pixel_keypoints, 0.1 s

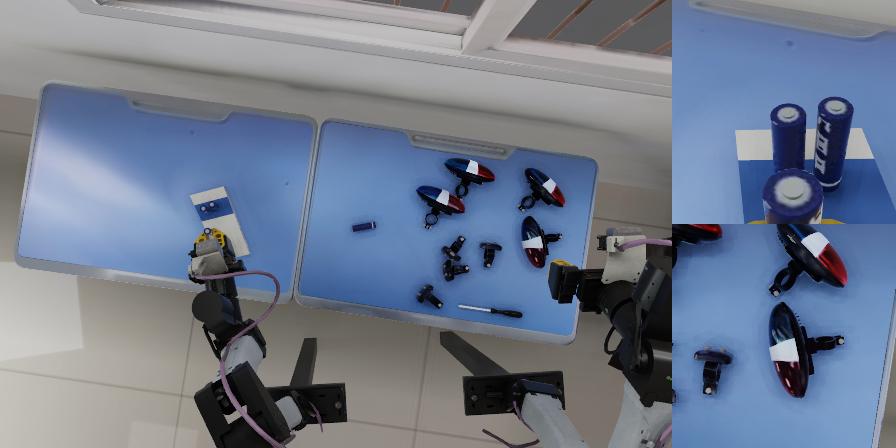R 408 66 912, -1 -45 89, 100 -4 -1, 94. L -251 22 1149, -25 -91 33, 97 -26 0, 13. Camera 1217, 0 -4 -100

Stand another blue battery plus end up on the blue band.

R789627500716563500791559500 L385597495380508491370512490
